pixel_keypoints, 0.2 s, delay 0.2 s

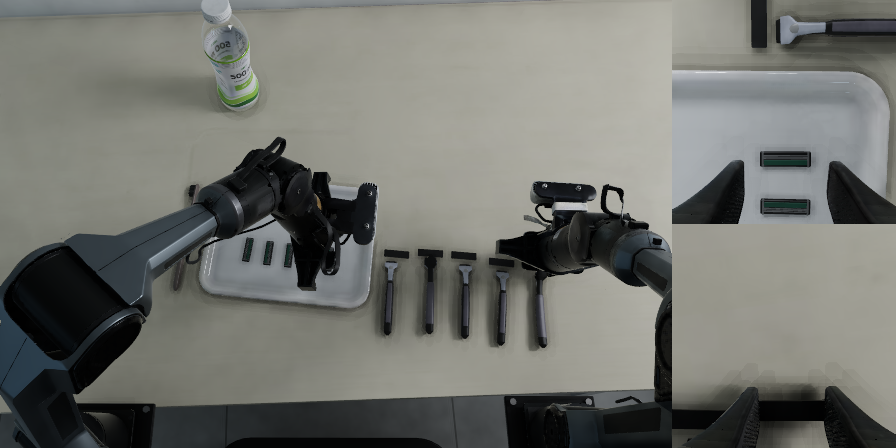R 312 48 882, 3 14 99, 100 9 -4, 37. L -9 33 840, 27 37 89, -12 93 -35, 48. Camera 863, -1 -36 -93

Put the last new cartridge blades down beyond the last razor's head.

R731541505696553503709555505 L468487500491565501497504499
